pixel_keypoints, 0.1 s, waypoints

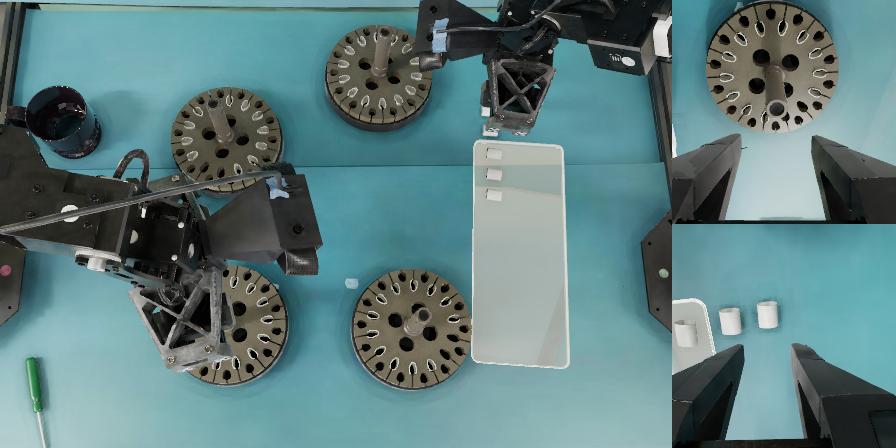R 194 -162 797, -4 15 99, 13 -98 15, 25. L -114 62 601, 12 30 95, 25 91 -32, 37. Camera 797, 1 -28 -96

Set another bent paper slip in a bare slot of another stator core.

R668227536655329523657275530 L350589580381669571368578565
